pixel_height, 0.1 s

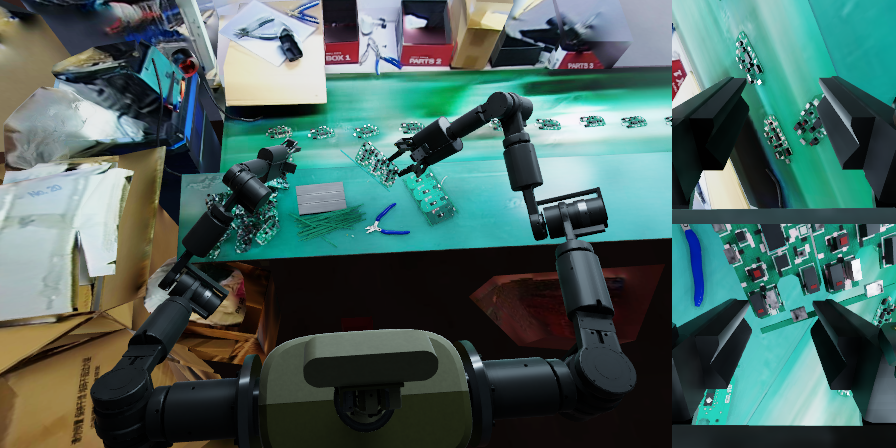R 177 1038 632, -55 84 5, -58 -42 70, 38. L -128 1087 689, 31 73 61, -34 68 -65, 44. Camera 1184, 0 92 40, 100 0 0

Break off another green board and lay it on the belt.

R398165145500500500494 L302161124505509499505
